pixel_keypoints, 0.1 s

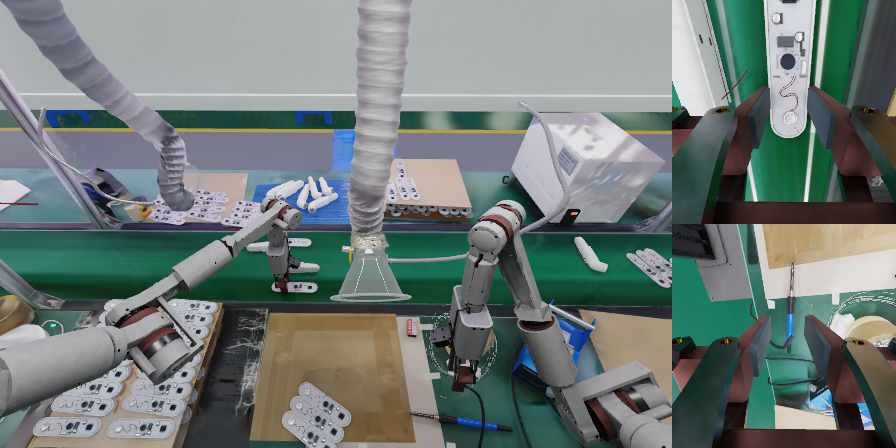R 226 286 603, 7 84 54, 12 -54 83, 32. L -153 184 968, 1 72 70, -3 70 -72, 33. Base. Camera 812, 0 -72 -70

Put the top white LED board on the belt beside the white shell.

R628663500622747496617705503 L445553500448605495451577506 B500500500
